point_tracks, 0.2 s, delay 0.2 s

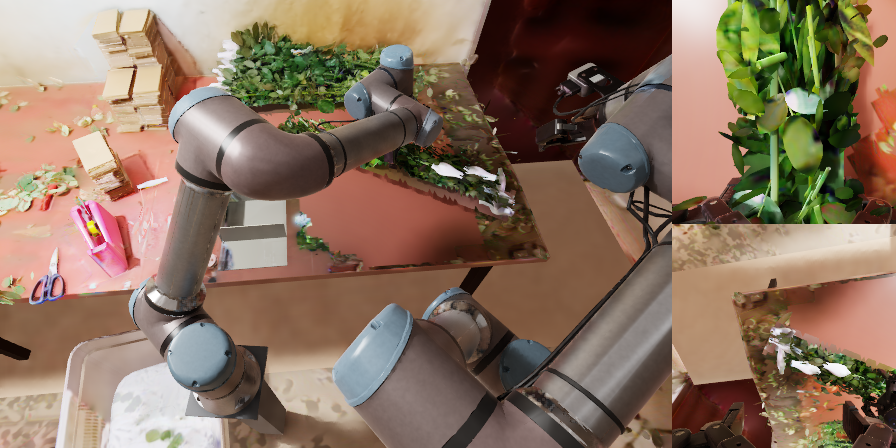R 431 -147 728, 3 9 100, -100 -6 4, 87. L 184 -193 1117, 15 62 77, 45 -74 50, 86. Camera 960, 0 -55 -83
0: (606.5, 124.5, 0.608)
1: (593.1, 147.7, 0.726)
2: (535.4, 144.9, 0.730)
10: (398.4, 123.8, 1.024)
11: (406.0, 146.0, 1.143)
12: (392.4, 169.8, 1.090)

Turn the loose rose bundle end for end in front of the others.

0: (606.5, 124.5, 0.608)
1: (593.3, 147.7, 0.726)
2: (535.2, 144.9, 0.730)
10: (399.0, 122.6, 1.019)
11: (405.8, 146.5, 1.134)
12: (394.2, 166.8, 1.090)
